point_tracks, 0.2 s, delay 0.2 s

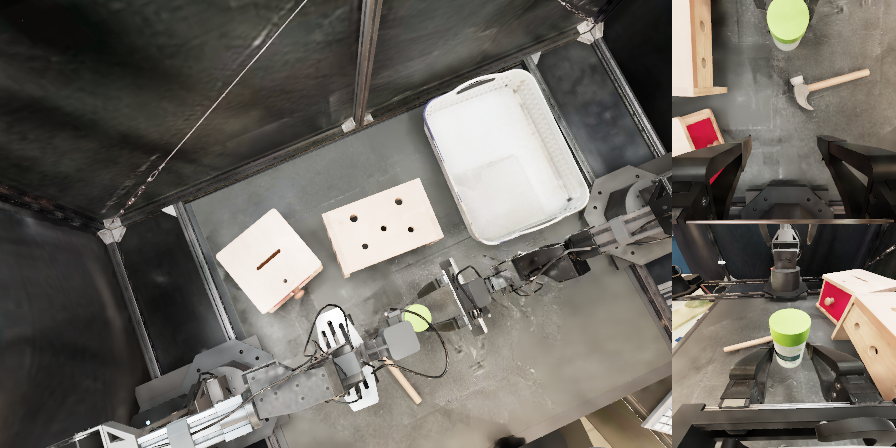R 159 177 944, -87 44 22, -41 -90 16, 46. L 28 210 830, 20 8 98, 39 91 -15, 59. Camera 1058, 0 -17 -99
0: (476.2, 290.5, 0.917)
1: (425.7, 331.5, 0.939)
2: (410.9, 299.8, 0.950)
10: (338.3, 361.1, 0.713)
11: (361.5, 369.2, 0.824)
12: (343.3, 325.4, 0.836)

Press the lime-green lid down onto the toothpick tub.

0: (500.3, 263.2, 0.836)
1: (435.6, 291.6, 0.858)
2: (431.4, 280.4, 0.862)
10: (336.7, 360.9, 0.716)
11: (359.1, 369.4, 0.827)
12: (340.5, 325.5, 0.839)
